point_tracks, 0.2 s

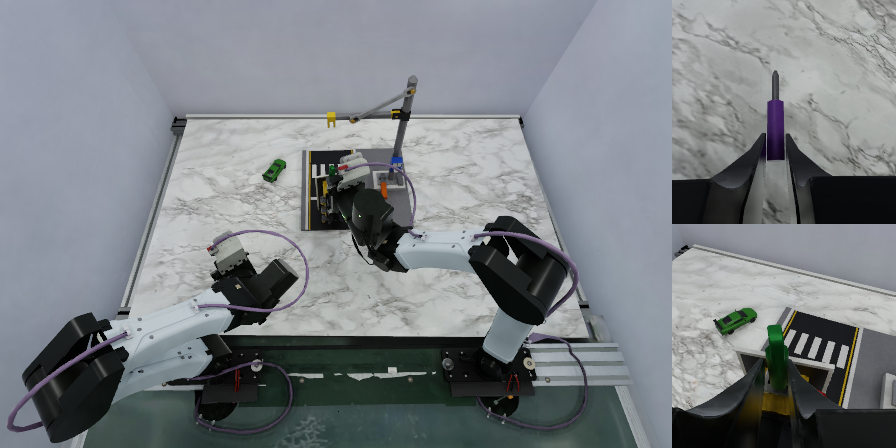R -8 -107 816, -40 -79 47, 92 -35 18, 15. L -245 101 828, -54 -49 68, 81 -51 28, 13. Camera 840, 0 -49 -87
0: (354.2, 218.6, 0.760)
1: (325.8, 180.9, 0.813)
2: (339.4, 176.1, 0.819)
10: (251.9, 298.3, 0.746)
11: (238.9, 262.6, 0.833)
12: (226.6, 270.1, 0.824)

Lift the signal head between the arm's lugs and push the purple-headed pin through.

0: (353.9, 220.5, 0.767)
1: (328.7, 182.1, 0.822)
2: (336.5, 179.3, 0.825)
10: (251.9, 298.3, 0.747)
11: (236.5, 264.0, 0.831)
12: (229.0, 268.6, 0.826)
